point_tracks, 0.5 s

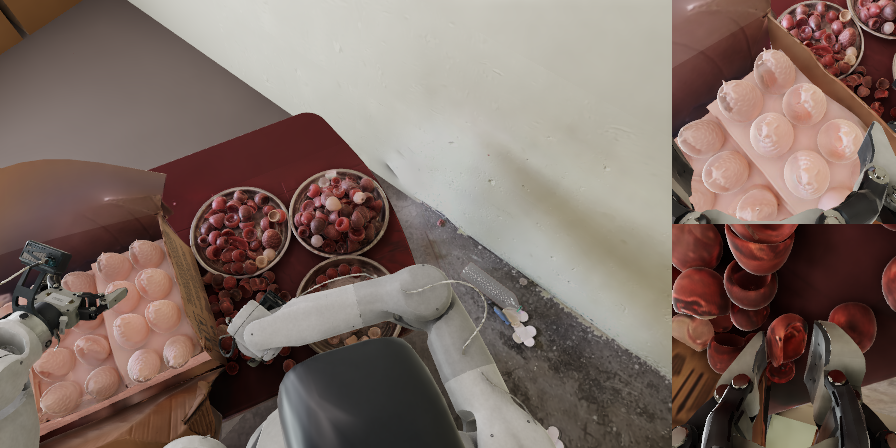R -204 296 1123, -23 37 90, 80 60 -5, 29. L -440 99 871, 24 -46 86, 95 28 -12, 126. Camera 1169, -1 -42 -91
0: (253.4, 341.8, 1.015)
1: (241.5, 343.0, 1.124)
2: (258.0, 355.9, 1.122)
10: (45.9, 319.0, 0.769)
11: (131.9, 289.5, 0.863)
12: (60.7, 266.3, 0.880)

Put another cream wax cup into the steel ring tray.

0: (254.2, 340.6, 0.995)
1: (241.9, 342.0, 1.104)
2: (258.7, 355.0, 1.101)
